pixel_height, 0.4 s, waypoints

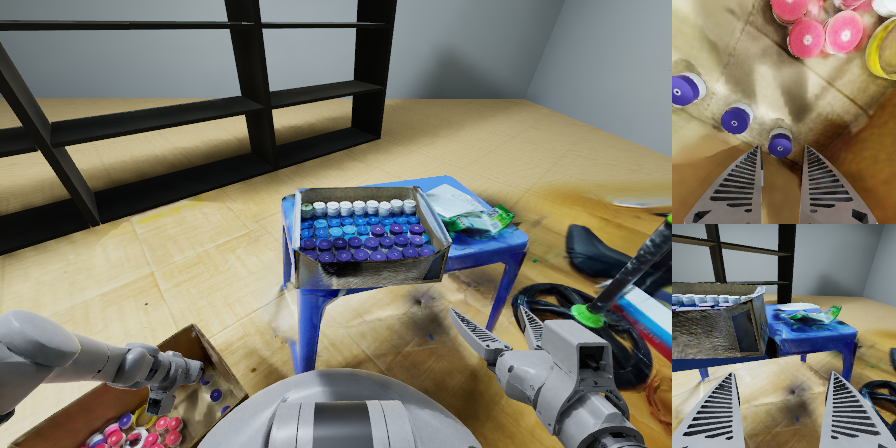R 290 436 299, 2 37 93, 100 -4 0, 118. L -408 924 391, 5 94 34, -99 0 15, 53. Base. Camera 970, 1 61 79, 100 -2 0

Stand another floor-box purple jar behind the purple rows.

R487314535 L204377041500500500501 B500500500
